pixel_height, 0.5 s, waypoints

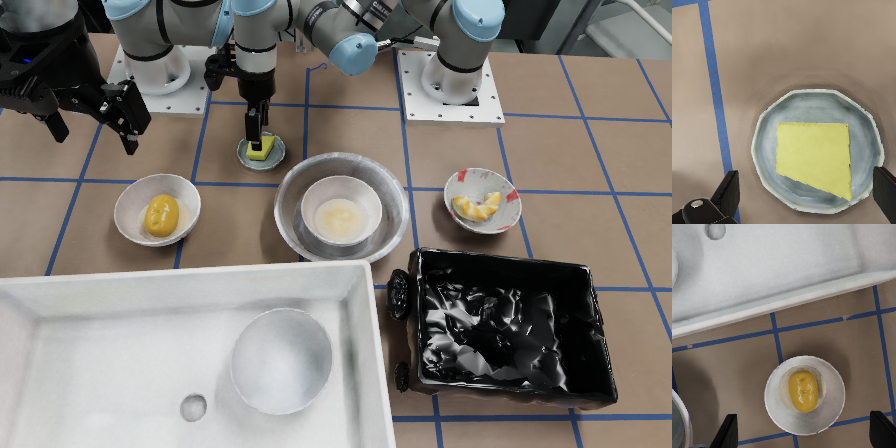R -278 447 365, -5 100 -7, -99 -4 15, 87. L -122 739 641, -1 98 -19, 7 19 98, 88. Camera 798, 5 86 50, 100 -6 0

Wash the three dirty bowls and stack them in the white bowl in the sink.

R099145351500500500460 L261144037500500500477
